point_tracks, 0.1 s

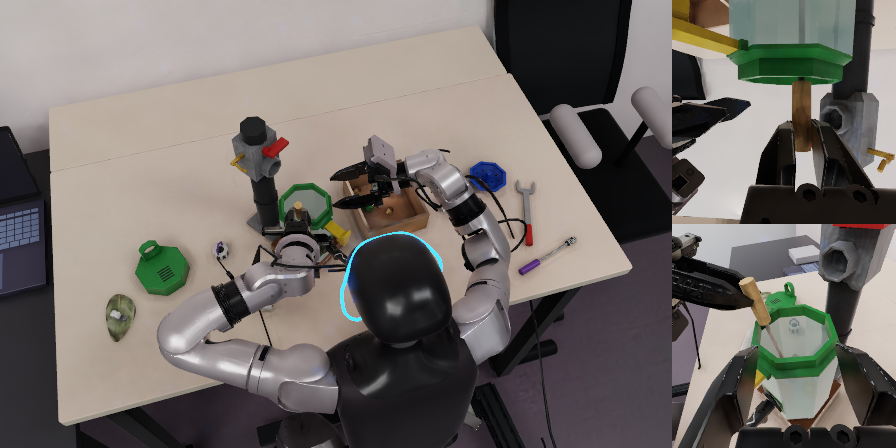R 2 -60 1048, -96 22 17, -8 -81 58, 55. L -66 -17 1014, -2 -58 81, -100 2 0, 13. Camera 1067, 0 -53 -85
0: (402.0, 175.5, 1.027)
1: (339.0, 207.1, 1.026)
2: (335.7, 175.2, 1.070)
10: (296.0, 257.2, 0.917)
11: (289.3, 214.5, 1.014)
12: (308.2, 214.0, 1.014)

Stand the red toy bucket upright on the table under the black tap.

0: (396.7, 175.6, 1.009)
1: (331.6, 205.6, 1.015)
2: (330.3, 172.1, 1.055)
10: (293.3, 256.5, 0.916)
11: (290.6, 213.4, 1.013)
12: (301.9, 213.1, 1.013)
